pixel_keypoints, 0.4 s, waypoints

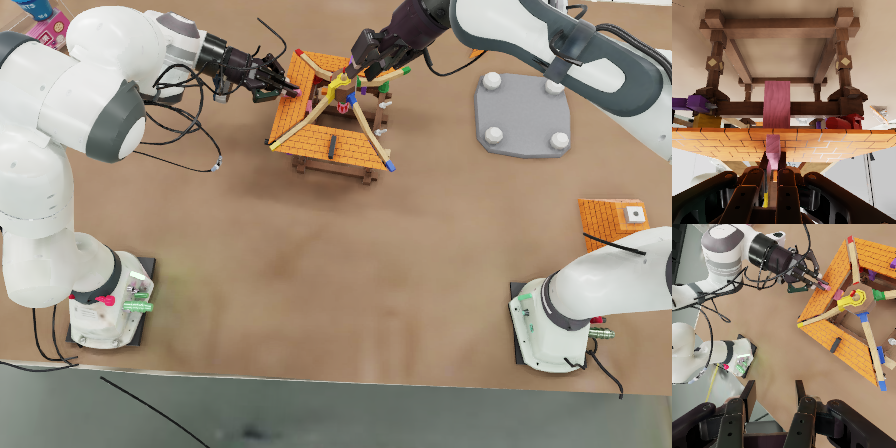R 44 -264 862, -61 35 71, 72 -14 68, 43. L -105 -320 1188, 89 30 34, 18 -92 34, 11. Camera 1205, 2 -35 -94

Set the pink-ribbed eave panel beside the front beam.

R574210500512273498538277502 L413271500461297499459307502
